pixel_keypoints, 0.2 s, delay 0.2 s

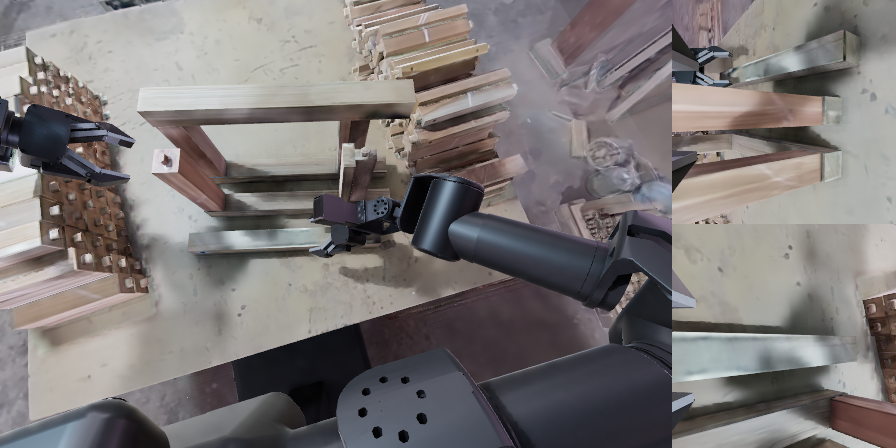R -45 26 653, -72 21 66, -3 -96 27, 62. L -361 -109 499, 70 15 70, -4 -97 25, 60. Camera 725, 1 -25 -97

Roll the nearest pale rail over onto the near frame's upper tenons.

R514499506474540508474492504 L190367500294372502287439499
